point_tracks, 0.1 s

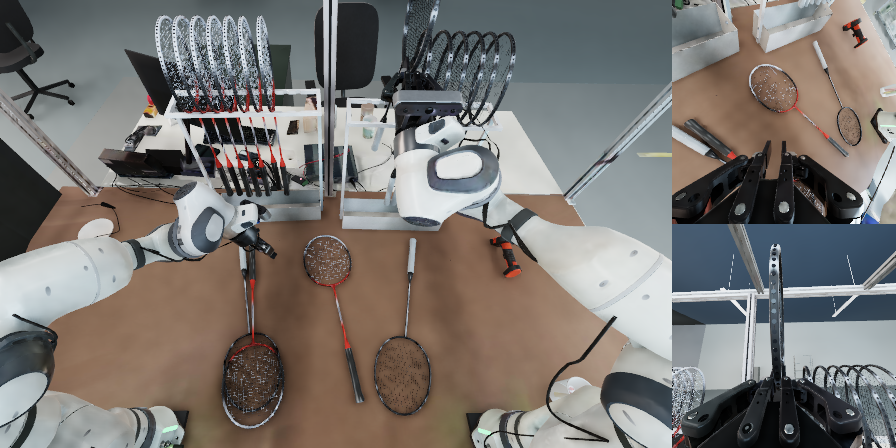R 160 -343 632, 1 -97 24, 100 2 2, 10. L -216 98 971, 43 52 74, 74 26 -62, 20. Camera 1116, 3 -58 -81
0: (413.3, 113.7, 0.603)
1: (403.2, 64.6, 0.632)
2: (417.2, 65.0, 0.632)
10: (246.8, 236.0, 0.883)
11: (274.4, 255.7, 0.959)
12: (267.1, 251.7, 0.984)

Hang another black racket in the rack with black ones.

0: (408.3, 114.1, 0.658)
1: (400.2, 74.3, 0.702)
2: (408.5, 74.5, 0.703)
10: (246.4, 245.9, 0.924)
11: (268.6, 265.9, 1.005)
12: (259.5, 263.8, 1.022)
